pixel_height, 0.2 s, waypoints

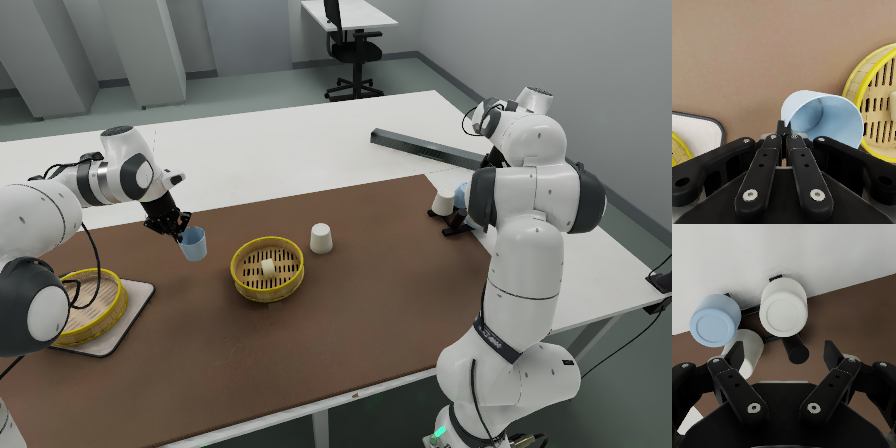R 489 728 952, -13 99 2, 0 2 -100, 84. L -448 737 740, 11 99 1, 99 -11 6, 3. Camera 897, 0 68 74, 100 0 0

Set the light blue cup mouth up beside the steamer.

R487195152498499492500 L178240159499500500497
